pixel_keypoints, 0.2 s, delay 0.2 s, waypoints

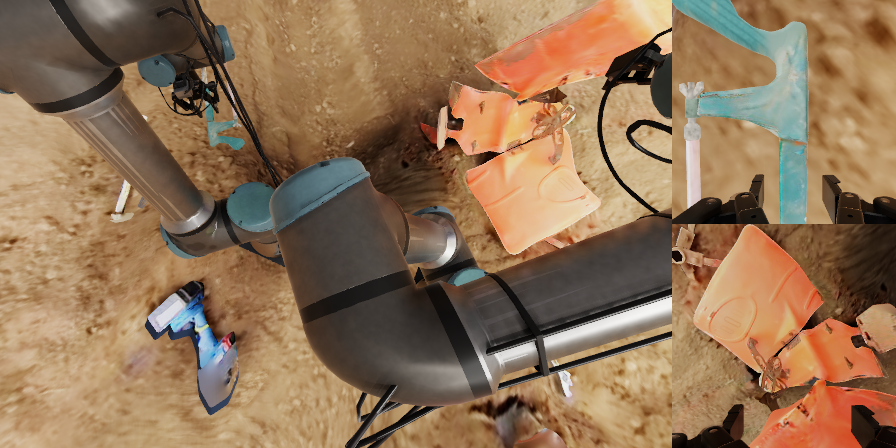R 498 -218 467, 22 -14 97, -91 -40 15, 87. L -432 -380 950, 9 36 93, -96 27 -1, 52. Camera 995, -1 -32 -95

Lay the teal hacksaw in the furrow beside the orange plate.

L353289501369335501378331500
